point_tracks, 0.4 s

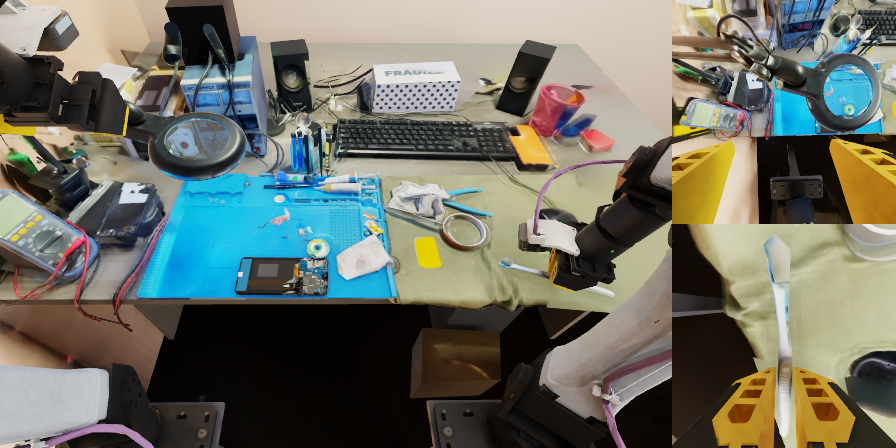R 376 88 595, -15 60 79, 30 -73 61, 13. L -308 -114 402, 0 20 98, 100 1 0, 93. Camera 560, 0 -62 -78
0: (609.2, 235.4, 0.500)
1: (556.2, 283.6, 0.585)
2: (554.5, 267.6, 0.605)
10: (-39.6, 56.0, 0.284)
11: (118.9, 126.2, 0.402)
12: (21.0, 124.7, 0.401)

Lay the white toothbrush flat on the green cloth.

0: (611.4, 235.4, 0.498)
1: (555.7, 279.3, 0.587)
2: (554.7, 269.6, 0.599)
